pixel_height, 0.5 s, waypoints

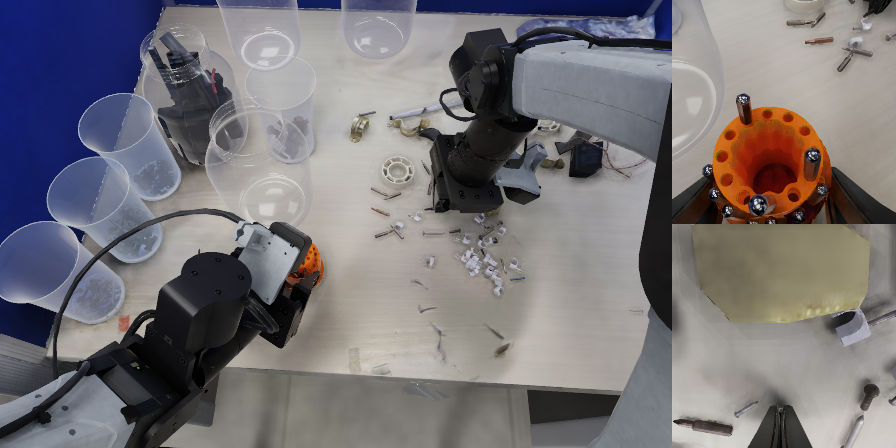R 136 550 300, -18 98 -2, 10 -1 -99, 3. L -64 521 196, 44 57 69, 84 0 -54, 53. Camera 564, -2 90 44, 100 2 0

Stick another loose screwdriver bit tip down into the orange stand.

R449187059499500499497 L293268043500500500489
